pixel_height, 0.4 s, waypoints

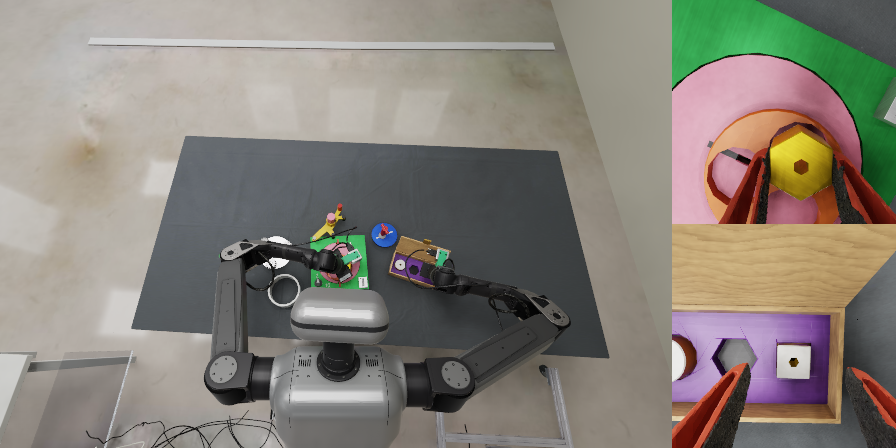R 357 1144 257, 15 92 36, 95 -3 -32, 59. L 28 1145 275, 30 94 16, 46 0 -89, 35. Camera 1225, 0 93 37, 100 0 0

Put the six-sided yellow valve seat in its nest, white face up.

R432272081500500500501 L344265130500500500494
